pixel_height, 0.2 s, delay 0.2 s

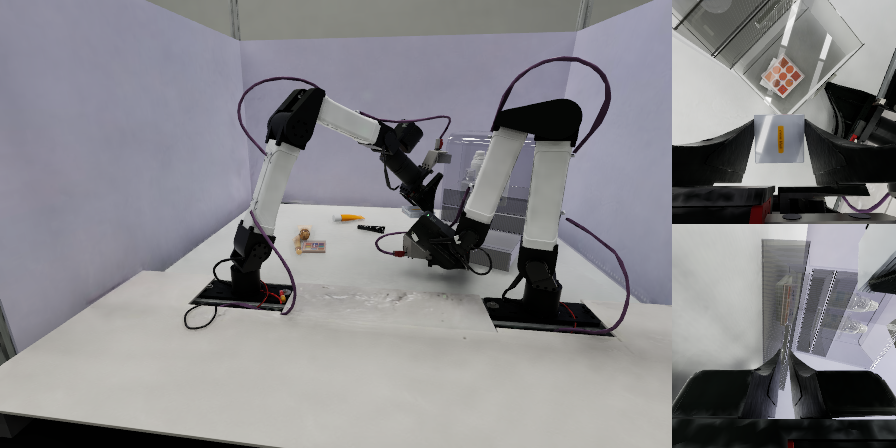R 325 352 857, 28 27 92, 5 -96 26, 10. L 250 273 957, 72 68 9, 15 -3 -99, 72. Camera 403, 0 32 95, 100 0 0

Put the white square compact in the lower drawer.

R461248050500500500490 L450207136504486494484
